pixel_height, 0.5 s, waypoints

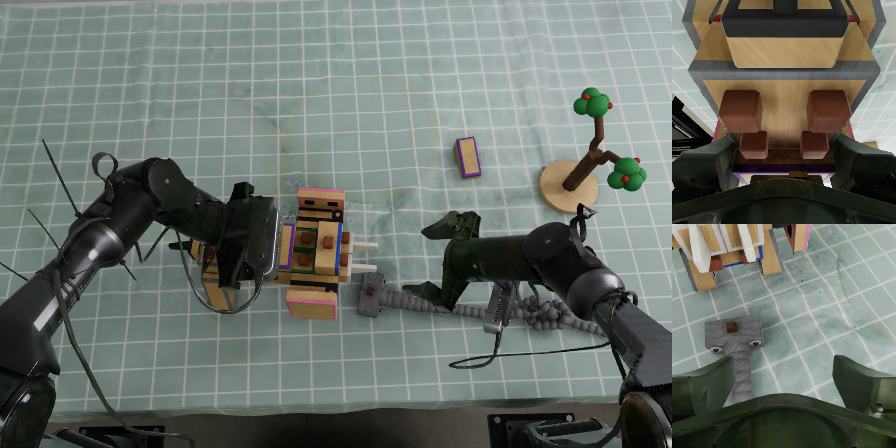R 127 785 261, -59 78 23, 36 -1 93, 85. L -91 738 260, 52 85 -3, 8 -1 100, 63. Camera 856, 0 93 38, 100 0 0

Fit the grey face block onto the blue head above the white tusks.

R423262071500501500501 L271256105499501500459
